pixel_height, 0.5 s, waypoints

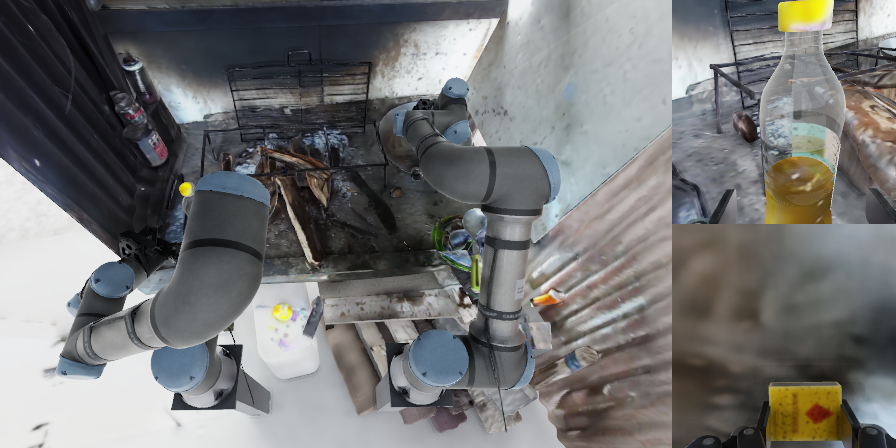R 342 975 951, -10 98 15, 84 0 55, 48. L -425 859 517, 38 31 87, 91 6 -42, 87. Camera 1016, 1 85 53, 100 -1 0

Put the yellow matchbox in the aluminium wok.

R423150033500500500499 L182229157500500500501
